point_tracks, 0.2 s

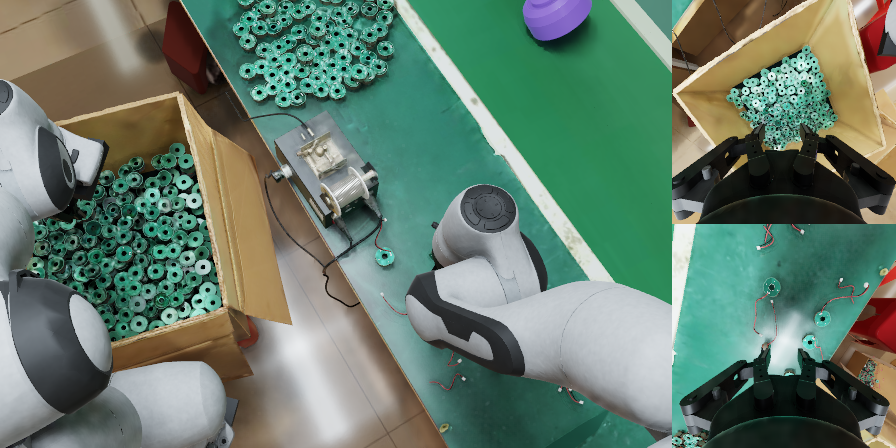R 186 79 1123, -1 30 95, -57 78 -25, 44. L -430 -48 1110, 0 32 95, -20 93 -31, 55. Camera 1192, 0 -32 -95
0: (456.9, 251.8, 1.009)
1: (453.7, 255.3, 1.132)
2: (434.0, 284.9, 1.115)
10: (54.5, 167.7, 0.997)
11: (76.5, 216.3, 1.099)
12: (90.4, 176.2, 1.122)

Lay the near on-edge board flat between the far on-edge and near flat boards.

0: (458.8, 231.6, 1.017)
1: (457.2, 239.1, 1.139)
2: (435.5, 266.8, 1.123)
10: (54.4, 167.6, 0.997)
11: (76.4, 216.4, 1.099)
12: (90.5, 176.0, 1.122)
